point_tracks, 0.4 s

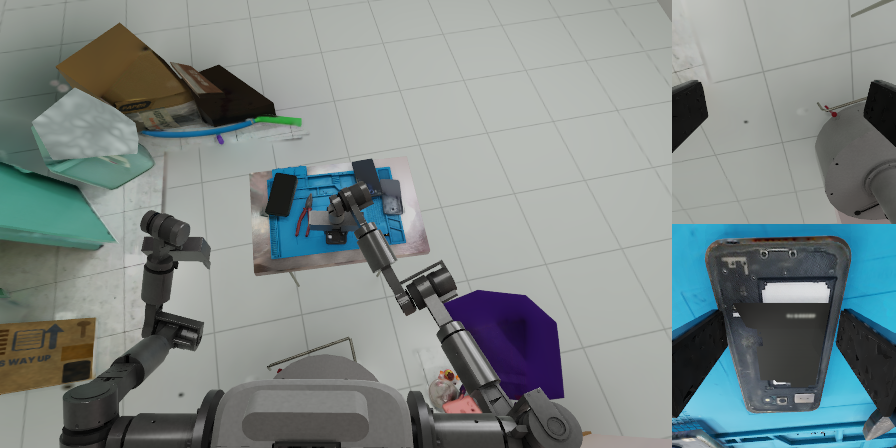R 0 22 1413, -1 23 97, -100 -2 0, 65. L -453 128 1300, 0 42 91, 100 1 -1, 94. Camera 1316, 0 -42 -91
0: (336.2, 222.3, 1.296)
1: (348.4, 230.9, 1.413)
2: (323.7, 230.2, 1.413)
10: (178.8, 250.8, 1.191)
11: (210.2, 264.7, 1.300)
12: (174.0, 264.4, 1.300)

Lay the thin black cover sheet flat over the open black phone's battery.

0: (335.7, 219.4, 1.240)
1: (348.1, 228.3, 1.358)
2: (322.6, 227.6, 1.357)
10: (178.0, 250.6, 1.190)
11: (209.5, 264.6, 1.299)
12: (173.3, 264.3, 1.299)
